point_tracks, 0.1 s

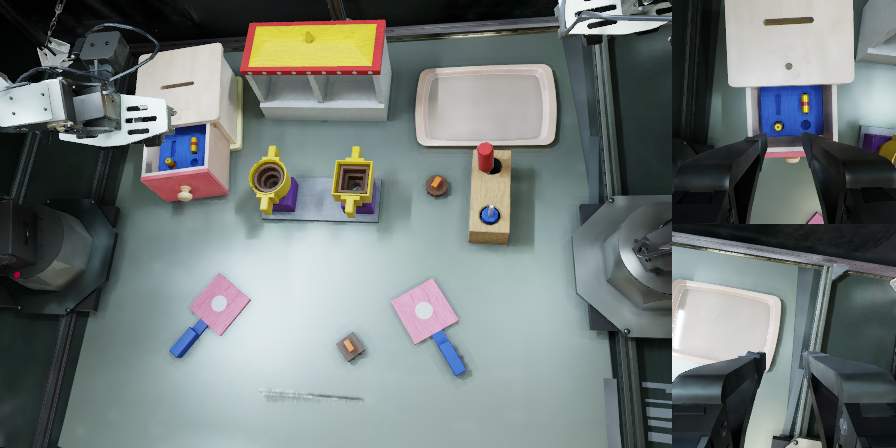R 331 -240 707, 13 -9 99, 98 -15 -14, 26. L -278 -129 843, 14 -3 99, 99 -6 -14, 28. Camera 854, -18 -34 -92
0: (640.1, 3.0, 0.589)
1: (582.0, 35.1, 0.711)
2: (620.8, 27.8, 0.704)
10: (105.0, 125.7, 0.724)
11: (164.0, 136.1, 0.839)
12: (133.6, 138.7, 0.846)

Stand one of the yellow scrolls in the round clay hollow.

0: (640.1, 3.0, 0.589)
1: (582.0, 35.0, 0.711)
2: (620.7, 27.7, 0.704)
10: (112.3, 93.5, 0.746)
11: (170.8, 123.3, 0.859)
12: (142.6, 126.9, 0.866)
